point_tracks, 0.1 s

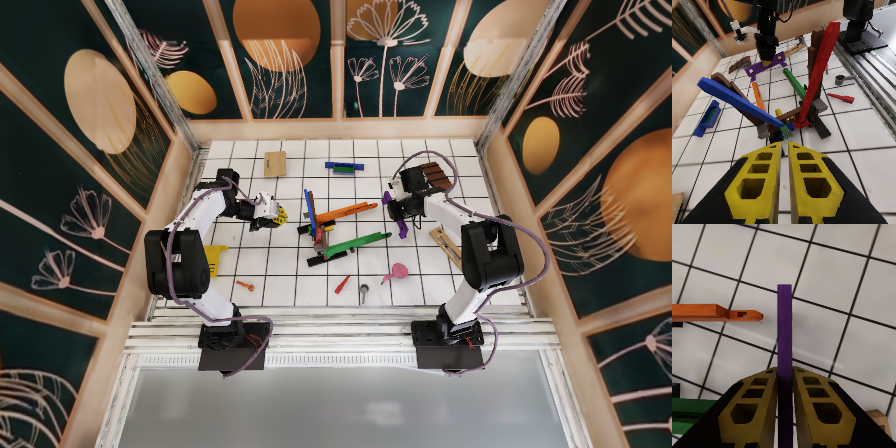R 198 -43 1036, -18 8 98, 94 -26 20, 12. L -154 -16 920, 87 19 46, -5 95 -30, 4. Camera 951, -1 -51 -86
0: (410.8, 205.9, 0.919)
1: (391.4, 212.1, 1.033)
2: (400.1, 209.7, 1.039)
10: (242.7, 209.9, 0.864)
11: (283.3, 222.2, 0.916)
12: (284.1, 214.6, 0.923)

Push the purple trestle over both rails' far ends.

0: (404.0, 210.5, 0.938)
1: (388.7, 214.9, 1.055)
2: (394.2, 213.3, 1.058)
10: (248.5, 229.2, 0.930)
11: (287.5, 237.9, 0.972)
12: (287.6, 231.4, 0.983)
